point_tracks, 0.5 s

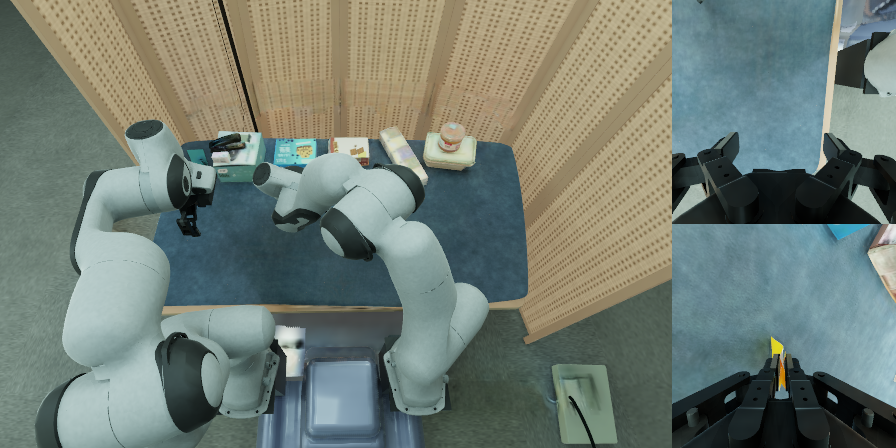R -86 -73 1294, 38 20 90, 72 -68 -14, 6. L -368 -13 961, -1 52 86, 3 86 -52, 85. Camera 1138, 0 -50 -87
0: (296.5, 194.7, 1.185)
1: (309.6, 206.5, 1.296)
2: (314.8, 201.5, 1.292)
10: (183.3, 192.9, 0.858)
11: (195.8, 236.3, 0.934)
12: (202.4, 203.1, 0.988)

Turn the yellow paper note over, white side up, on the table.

0: (293.4, 198.3, 1.194)
1: (307.5, 208.8, 1.304)
2: (311.3, 205.0, 1.301)
10: (183.3, 192.9, 0.858)
11: (195.9, 236.3, 0.934)
12: (202.4, 203.1, 0.988)
